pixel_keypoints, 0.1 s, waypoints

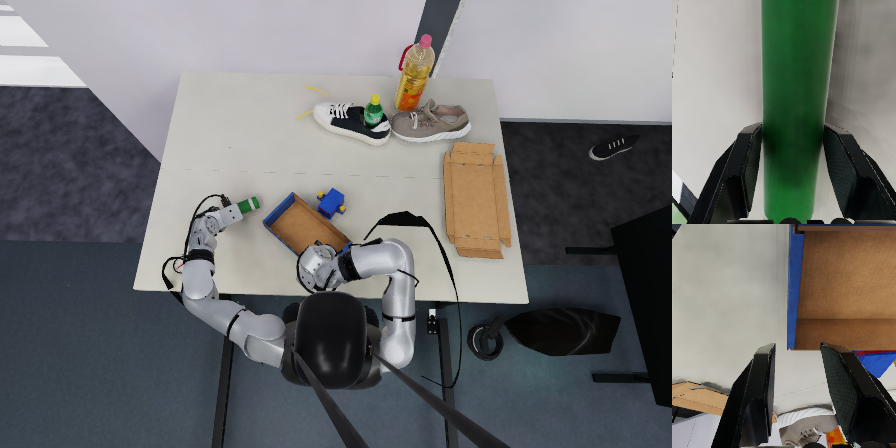R -8 88 905, 22 6 97, -76 -62 21, 30. L -354 -23 1033, -4 -22 97, 36 91 22, 40. Camera 1000, 2 -33 -95

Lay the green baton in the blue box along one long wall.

R491548499508558500492536500 L368497469384488468381480477
